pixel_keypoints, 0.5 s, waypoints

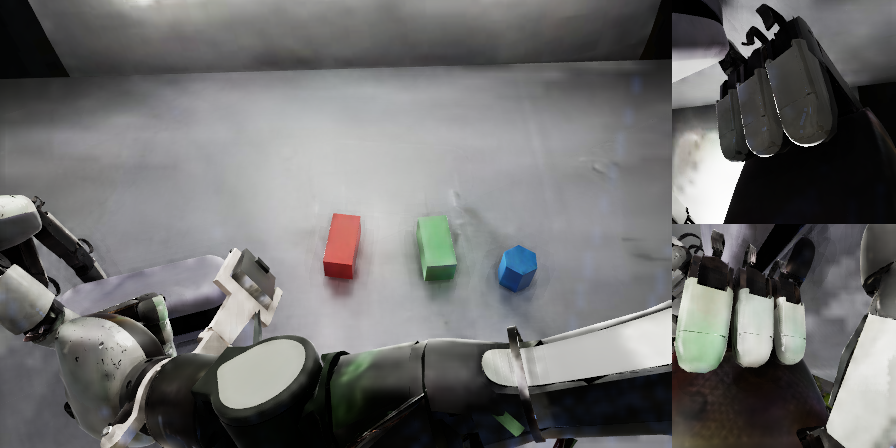R -132 120 510, 19 15 97, 98 4 -19, 39, tips 17 100 81, 18 36 87, 22 76 16, 40 75 8, 57 72 -1. L -229 78 518, 89 24 39, -23 -50 84, 63, tips 31 -113 76, 33 -23 79, 18 -74 12, 32 -73 -2, 46 -74 -15. Camera 497, -5 -58 -81

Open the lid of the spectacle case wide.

R263725492314696493371705495t500501500 L124557541254604470242626530t500500500
